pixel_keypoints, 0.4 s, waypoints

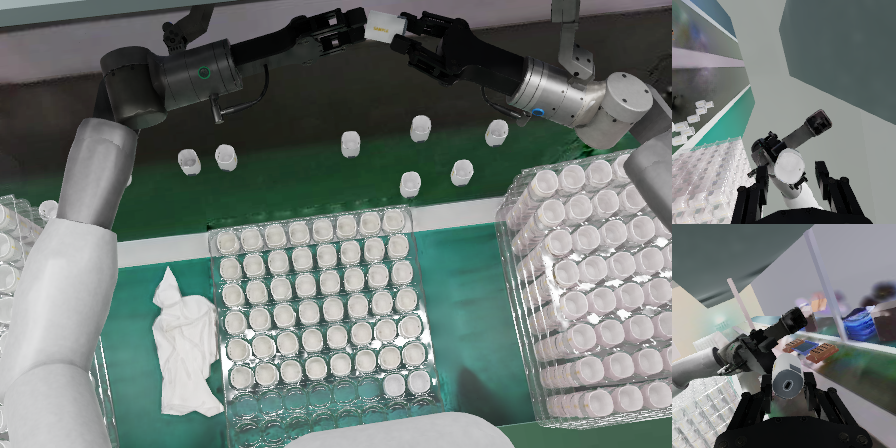R 76 -211 861, -94 -33 -11, 21 -79 57, 30. L 21 -219 861, 96 -28 -1, -4 -10 -99, 46. Camera 1160, 0 -26 -96

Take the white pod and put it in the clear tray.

R678330495572299530581266523 L378255504487223519481241522
